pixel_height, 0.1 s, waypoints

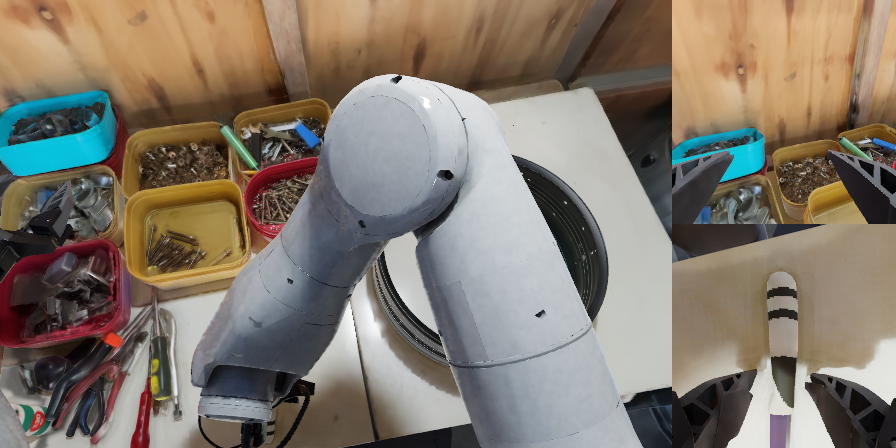R -105 755 59, -1 100 -1, -100 -1 9, 45. L -405 513 293, 11 27 96, 99 1 -12, 79. Camera 775, 0 91 42, 100 0 0

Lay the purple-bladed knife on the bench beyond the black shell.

R272385016500499500499
